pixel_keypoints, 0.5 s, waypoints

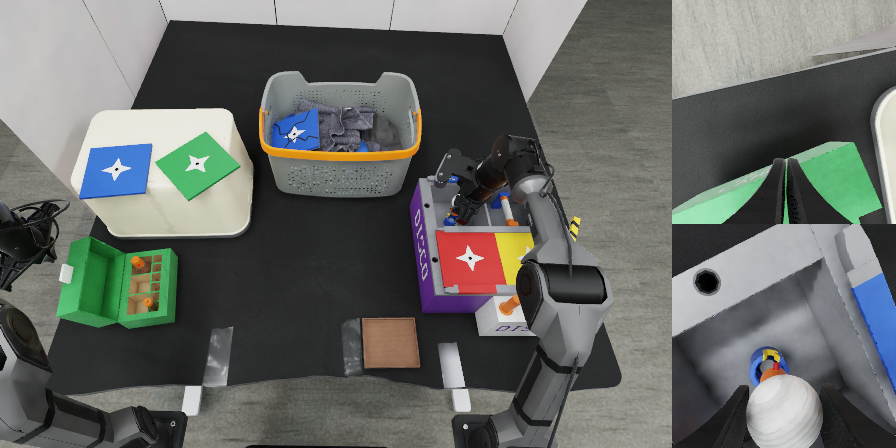R 277 -49 869, -13 31 94, 45 -83 34, 37. L -549 63 740, -19 38 91, 22 -88 41, 0. Camera 857, 2 -50 -87

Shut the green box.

R649434500620480502626455498 L185539527222570518217584516
